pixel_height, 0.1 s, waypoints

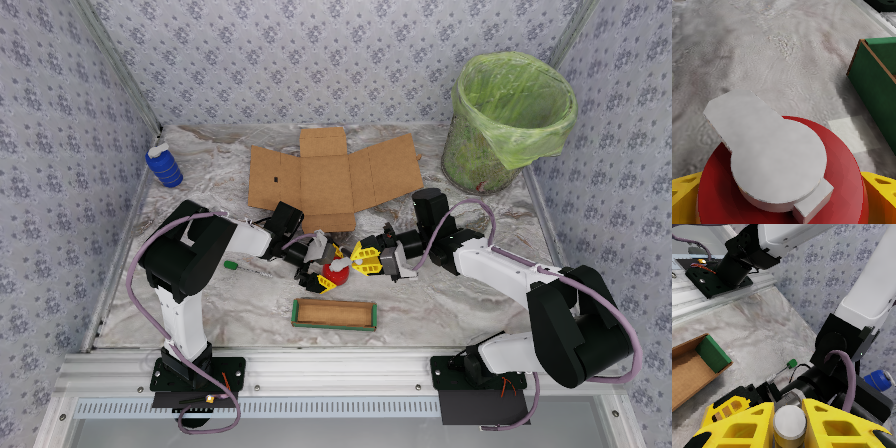R 39 680 307, -96 17 -23, -28 -69 67, 13. L -8 833 346, 87 43 -26, -25 -7 -97, 70. Camera 853, -1 87 50, 100 1 0

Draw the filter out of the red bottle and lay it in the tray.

R357260173500500500487 L337267037504502493490
